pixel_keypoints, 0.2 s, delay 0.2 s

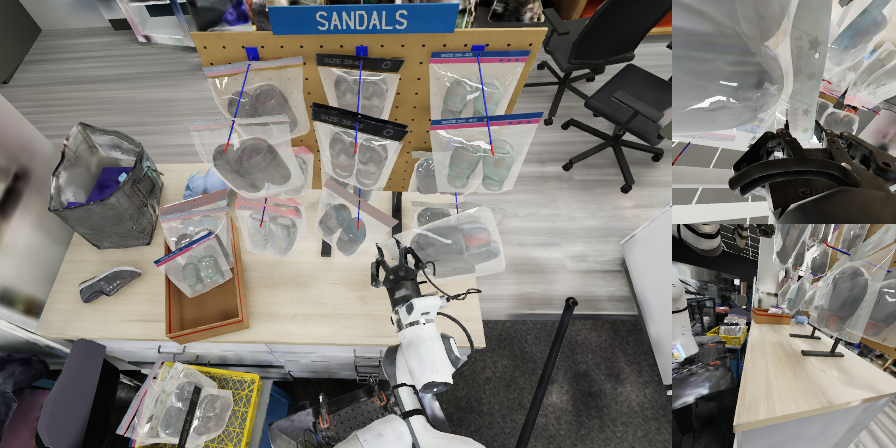R 130 49 983, -22 -85 47, -85 40 33, 46. Camera 1447, -6 -49 -87

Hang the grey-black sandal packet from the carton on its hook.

R579600498571529502561534487
